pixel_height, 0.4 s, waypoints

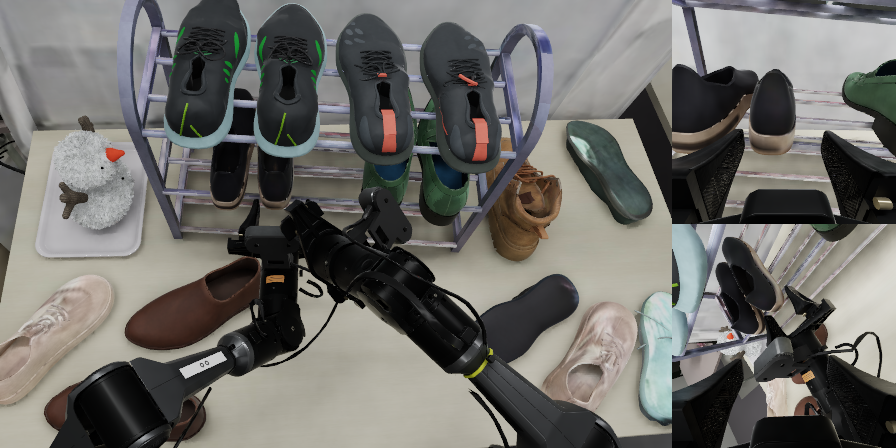R 25 694 307, -35 77 53, 59 62 -51, 83. L -18 820 425, -1 13 99, 100 -5 1, 76. Camera 1046, 8 90 44, 100 -9 0

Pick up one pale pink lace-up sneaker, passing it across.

R310245352500500500501 L278219237501497499501
